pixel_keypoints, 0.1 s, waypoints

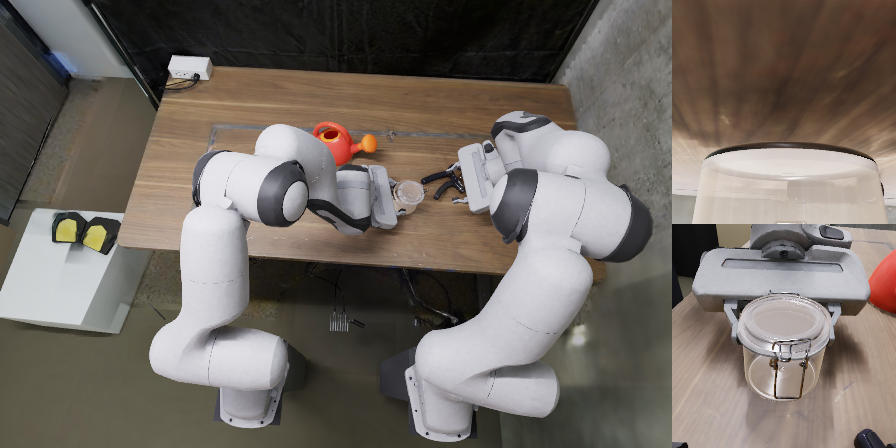R 347 -112 1125, -78 28 56, -8 -93 35, 78. L 194 -78 1172, 90 6 42, -13 -91 40, 78. Camera 1100, 0 -38 -92

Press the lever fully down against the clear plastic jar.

R659421504622465504616426504 L528456506559444504564481508
